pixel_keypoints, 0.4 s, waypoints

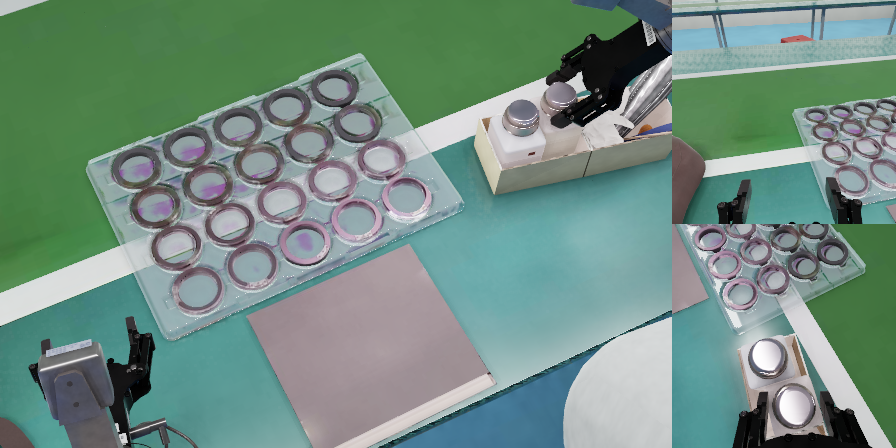R 252 -141 1135, -61 41 68, 1 -85 52, 49. L -227 109 938, -28 -65 70, 96 -25 16, 70. Camera 996, 0 -52 -85

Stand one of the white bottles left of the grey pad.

R812226499727337504722286495 L268832497302659498206695498
